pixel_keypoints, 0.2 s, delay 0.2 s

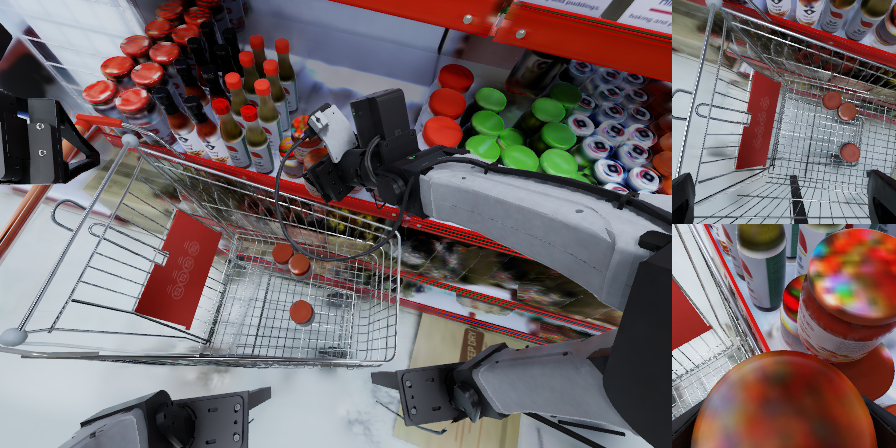R -28 -106 537, -59 -18 78, 66 -66 35, 66. L -294 -67 288, -9 -5 99, 100 -3 9, 87. Camera 562, 5 -45 -89

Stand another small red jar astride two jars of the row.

R553359449490373459513345442 L087344500260398499150400500
